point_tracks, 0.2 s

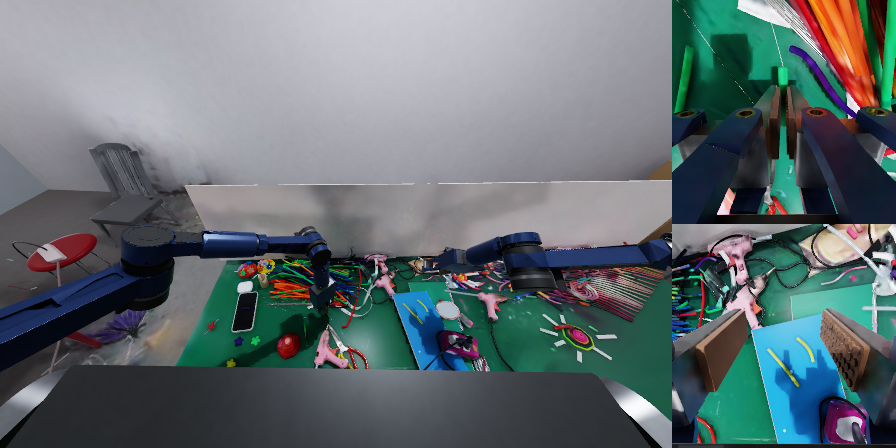R 328 158 726, -11 38 92, 98 19 5, 52. L -44 326 804, 0 74 68, 75 -45 49, 4. Base. Camera 822, 1 -74 -67
0: (454.8, 263.1, 0.616)
1: (422.6, 268.6, 0.725)
2: (442.9, 272.3, 0.728)
10: (322.9, 294.4, 0.723)
11: (326.6, 308.8, 0.810)
12: (321.7, 312.9, 0.798)
base: (0.000, 0.000, 0.000)

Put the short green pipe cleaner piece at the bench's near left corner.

0: (454.9, 263.1, 0.616)
1: (422.5, 268.6, 0.725)
2: (443.0, 272.3, 0.728)
10: (322.7, 292.7, 0.715)
11: (326.1, 307.7, 0.801)
12: (321.9, 311.2, 0.792)
